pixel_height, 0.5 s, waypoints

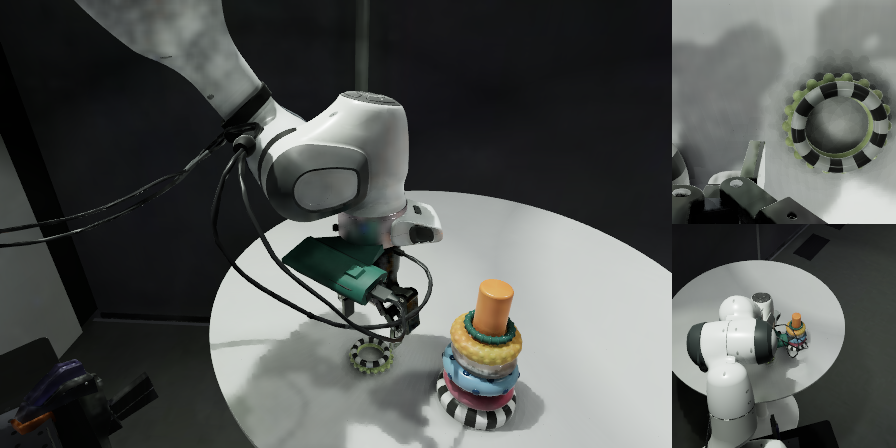R 41 441 466, 0 100 -1, -70 0 71, 88. Camera 500, -1 48 88, 100 3 0

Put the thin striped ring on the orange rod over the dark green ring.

R370346026500500500500
